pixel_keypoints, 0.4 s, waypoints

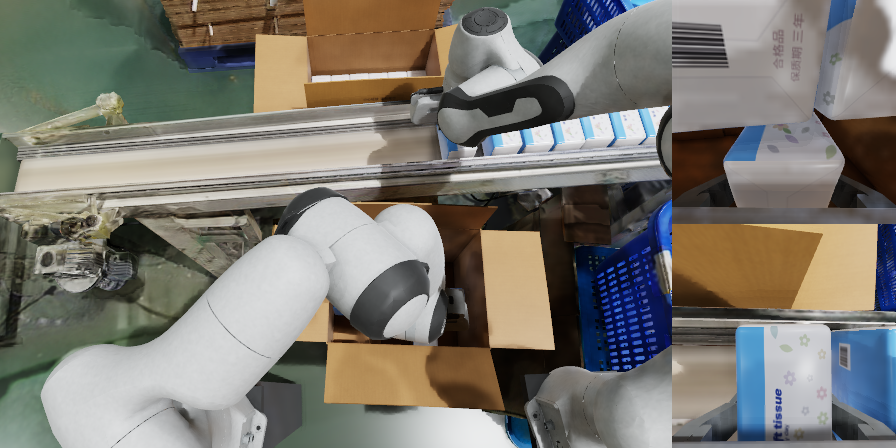R 257 -216 955, 9 35 93, 99 -9 -7, 46. L 219 266 1095, 15 69 71, 98 -3 -19, 49. Camera 906, -3 -35 -94

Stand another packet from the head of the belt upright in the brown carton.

R629297500606352500634349500 L589620496608661494570660498
